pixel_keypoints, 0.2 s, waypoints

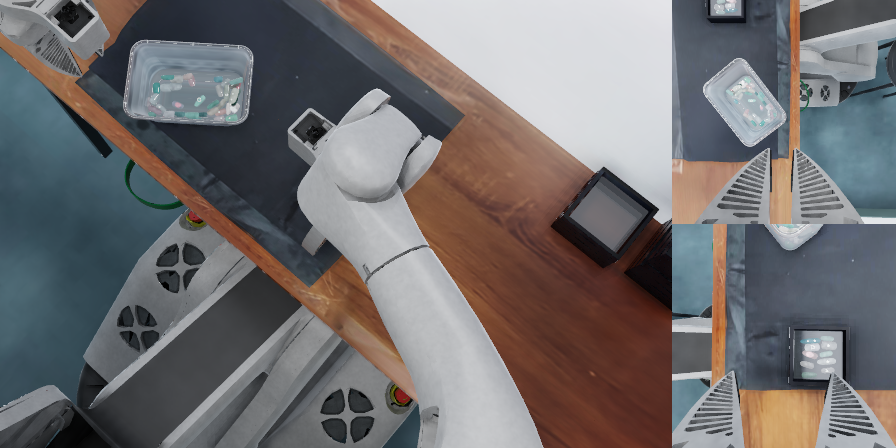R 9 -15 1087, -10 18 98, 67 -72 20, 118. L -304 -201 1003, 3 23 97, -66 74 -16, 27. Camera 1097, 0 -25 -97

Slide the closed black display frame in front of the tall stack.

R517422498473517498546399498 L213179500234273500263228500
